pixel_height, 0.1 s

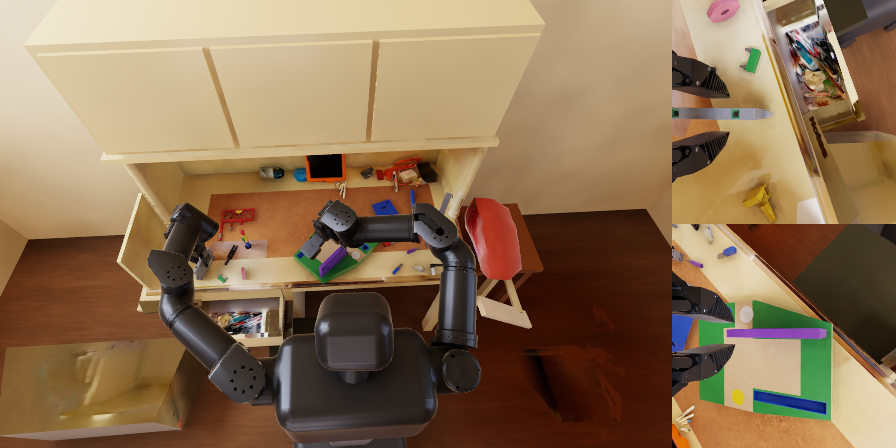R 2 1105 658, 18 96 20, -74 0 68, 25. L -516 1193 630, 1 100 0, -96 1 28, 39. Camera 1249, -1 83 55, 100 1 0

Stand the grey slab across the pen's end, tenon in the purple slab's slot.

R341242144500500500499 L202262057501500500461
